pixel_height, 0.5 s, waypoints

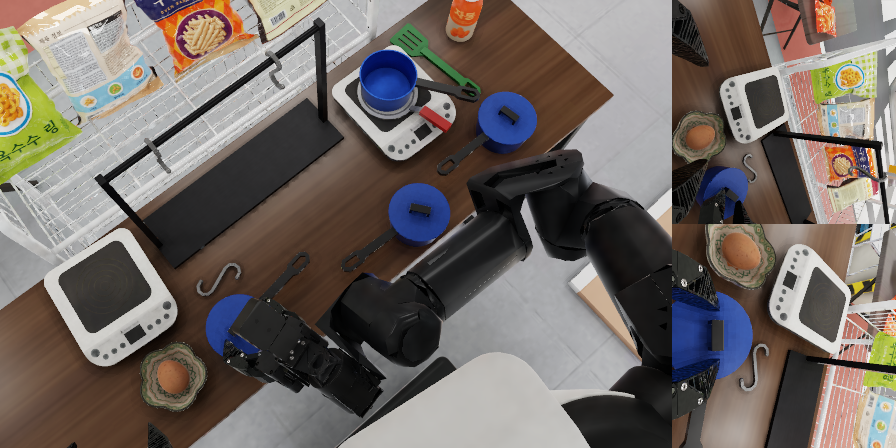R -142 959 158, -60 71 37, 52 0 85, 50. L -272 833 15, -21 58 79, 97 0 26, 90. Camera 1040, 0 95 32, 100 0 0

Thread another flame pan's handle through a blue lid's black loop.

R239326079500500500450 L112427206501500499501
